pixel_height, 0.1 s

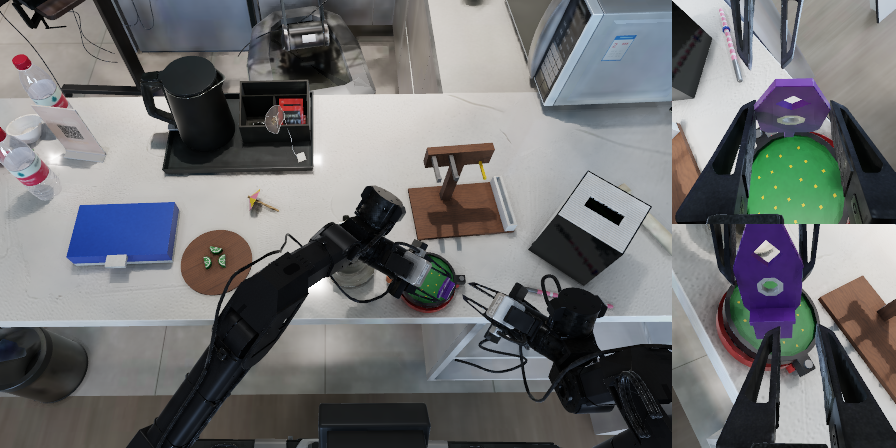R 239 794 294, -67 37 65, 51 -41 76, 21. L 182 793 310, 86 40 -32, -48 41 -77, 42. Camera 918, 0 88 48, 100 0 0

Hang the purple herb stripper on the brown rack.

R470298122501496500501 L439285125500500500458
